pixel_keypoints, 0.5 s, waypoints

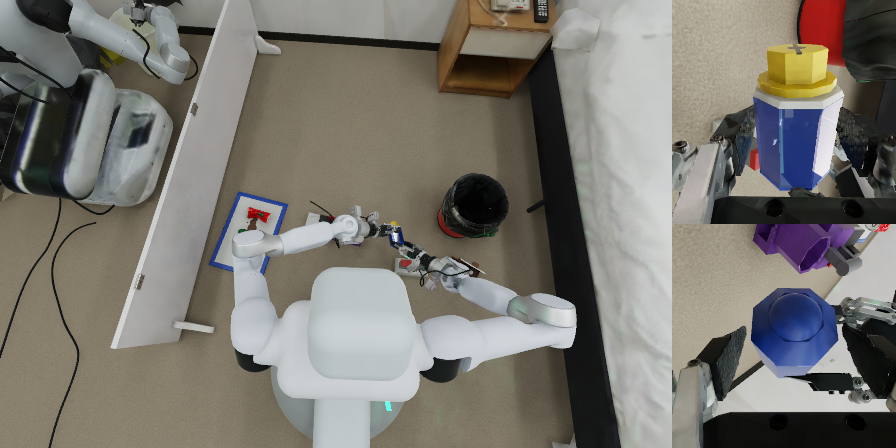R 261 74 1339, -61 -45 66, -73 -2 -69, 74. L 250 35 1350, 75 7 66, 65 -30 -70, 58. Camera 1491, 0 -32 -95

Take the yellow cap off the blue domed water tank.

R588553484574530488559531481 L539510500561510511555514489
